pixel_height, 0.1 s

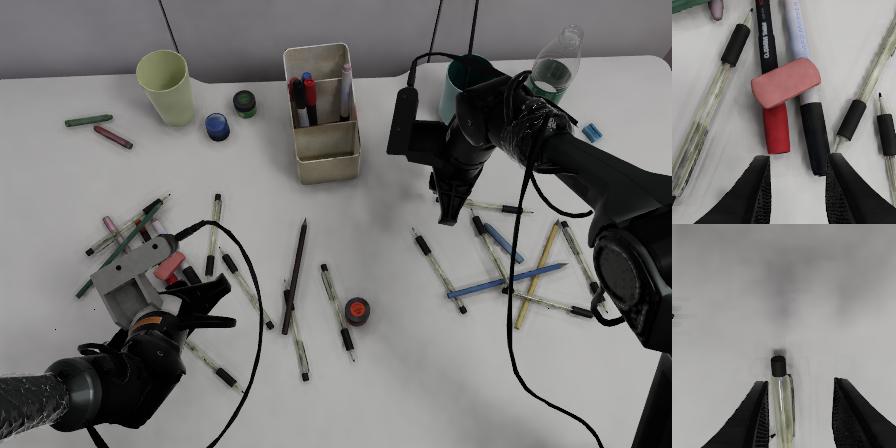R 150 779 394, -6 99 13, 19 -11 97, 25. L -202 769 226, -11 79 60, 86 -22 45, 24. Camera 838, 0 92 39, 100 0 0

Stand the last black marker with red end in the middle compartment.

R446184058494495496501 L172294071502501510501
